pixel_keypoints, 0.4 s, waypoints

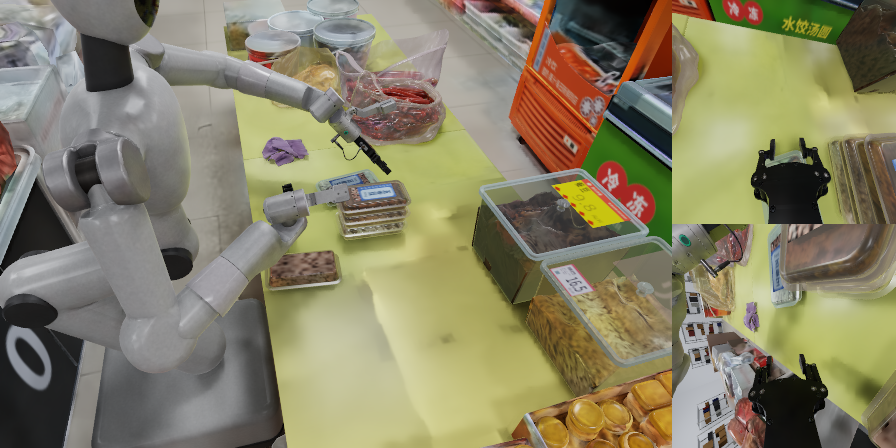R -115 -61 1187, -4 -11 99, 25 96 11, 50. L 144 -173 1347, 67 58 47, 17 49 -86, 45. Camera 887, 0 -72 -70

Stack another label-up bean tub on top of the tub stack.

R450472504450451504456485503 L523372508550417511546406505
